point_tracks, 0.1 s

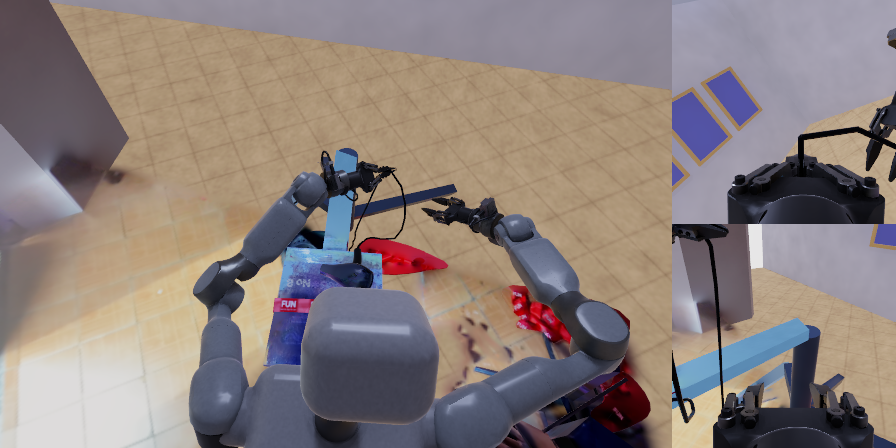R 308 -64 1309, -60 -27 75, 73 -57 38, 55. L 176 -165 1203, 89 -27 37, 28 96 2, 5. Camera 1193, 0 -56 -83
0: (459.7, 213.9, 1.219)
1: (422.0, 211.1, 1.295)
2: (436.5, 198.6, 1.324)
10: (359.9, 178.6, 1.158)
11: (395.3, 173.5, 1.203)
12: (392.9, 165.5, 1.202)

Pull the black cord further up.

0: (459.8, 213.9, 1.219)
1: (422.1, 211.0, 1.295)
2: (436.6, 198.5, 1.323)
10: (362.6, 172.7, 1.131)
11: (398.7, 166.2, 1.173)
12: (396.9, 159.6, 1.172)
